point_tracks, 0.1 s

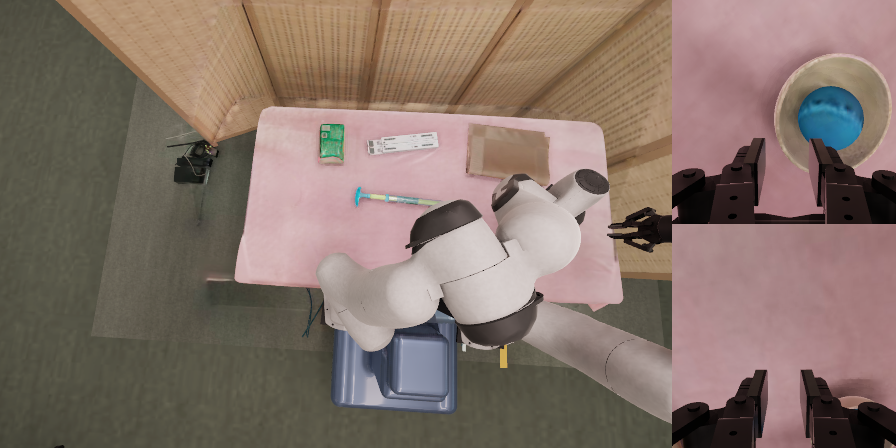R 877 22 834, -24 8 97, -23 96 -14, 20. L 616 19 885, 17 34 92, 64 68 -37, 26. Camera 1023, 0 -14 -99
0: (673.0, 228.6, 0.718)
1: (617.3, 224.9, 0.837)
2: (616.2, 237.3, 0.831)
10: (541.4, 216.2, 0.774)
11: (528.1, 234.4, 0.876)
12: (515.7, 224.9, 0.893)

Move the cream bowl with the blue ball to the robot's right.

0: (673.0, 228.6, 0.718)
1: (617.3, 224.8, 0.837)
2: (616.2, 237.3, 0.831)
10: (540.1, 216.4, 0.769)
11: (526.6, 234.1, 0.873)
12: (514.3, 224.5, 0.889)
